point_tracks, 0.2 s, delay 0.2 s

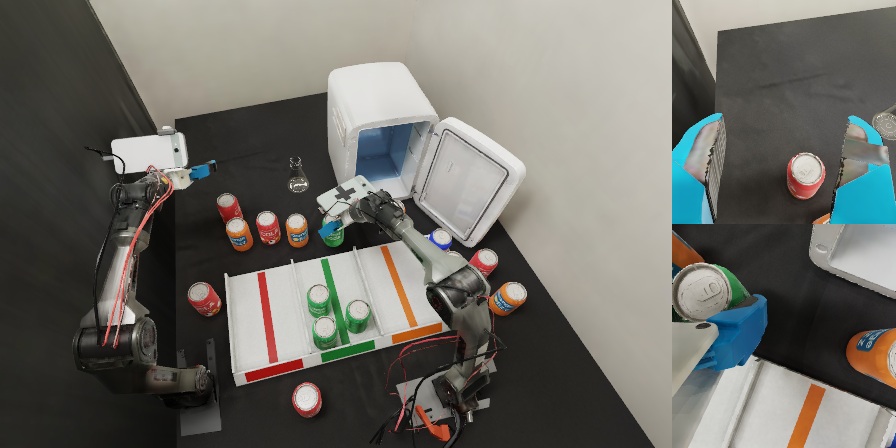R -8 14 1050, -30 12 95, 84 -44 32, 72. L -381 -157 907, -9 -37 93, 100 -6 8, 74. Camera 971, 2 -56 -83
0: (346.3, 223.9, 0.937)
1: (320.8, 235.0, 1.036)
2: (345.7, 221.9, 1.065)
10: (178.7, 175.8, 0.795)
11: (211.6, 164.5, 0.910)
12: (175.7, 166.2, 0.903)

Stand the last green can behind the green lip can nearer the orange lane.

0: (345.3, 218.9, 0.919)
1: (322.8, 225.9, 1.023)
2: (339.7, 217.0, 1.042)
10: (178.7, 175.8, 0.796)
11: (211.7, 164.6, 0.910)
12: (175.7, 166.2, 0.903)
